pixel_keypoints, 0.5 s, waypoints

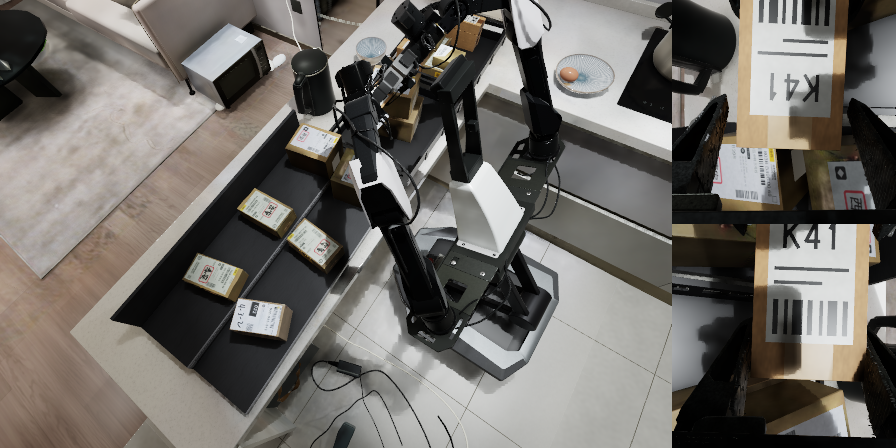R 121 -353 906, -61 62 50, -76 -64 -12, 56. L 82 -303 877, 10 -35 93, 77 63 15, 71. Camera 929, -11 -42 -90

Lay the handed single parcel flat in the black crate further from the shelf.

R585220537556279537549266549 L516352460534366466504327465
